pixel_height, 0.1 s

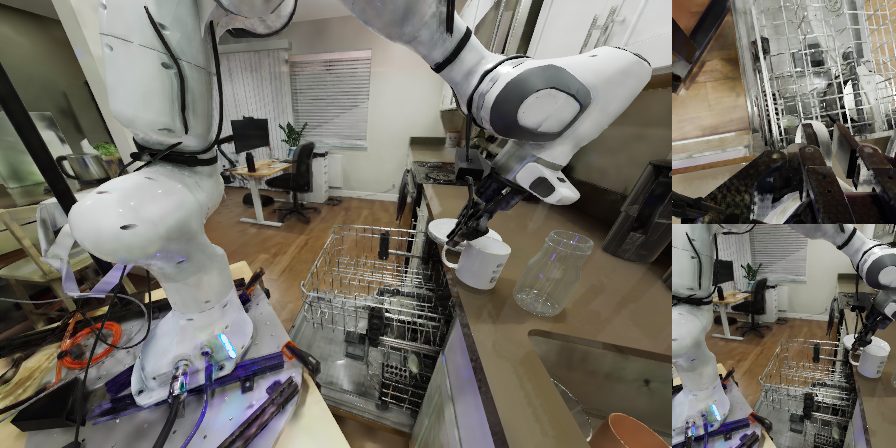R 273 253 424, -29 92 26, 41 -12 90, 15. Camera 357, 0 45 89, 100 0 0

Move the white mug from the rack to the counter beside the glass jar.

R459235113502500499486
